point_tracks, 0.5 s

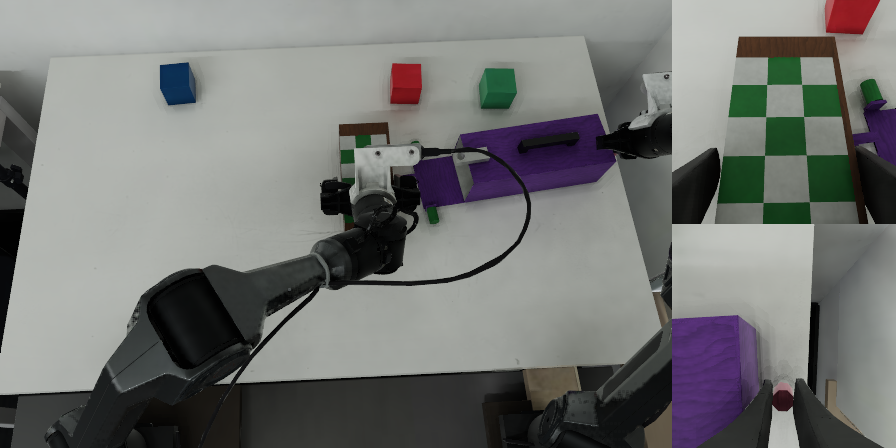R 455 -129 897, -2 -4 100, 100 -8 2, 13. L 47 -63 878, -3 -40 92, 100 -3 2, 88. Camera 853, 0 -37 -93
0: (666.4, 134.5, 0.777)
1: (610.5, 144.3, 0.897)
2: (630.6, 142.7, 0.898)
10: (373.6, 212.6, 0.768)
11: (400.5, 182.7, 0.879)
12: (331.8, 184.7, 0.877)

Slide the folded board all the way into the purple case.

0: (666.2, 134.8, 0.777)
1: (614.1, 144.3, 0.897)
2: (626.5, 143.3, 0.897)
10: (374.5, 212.8, 0.769)
11: (400.4, 183.3, 0.881)
12: (333.8, 185.3, 0.879)
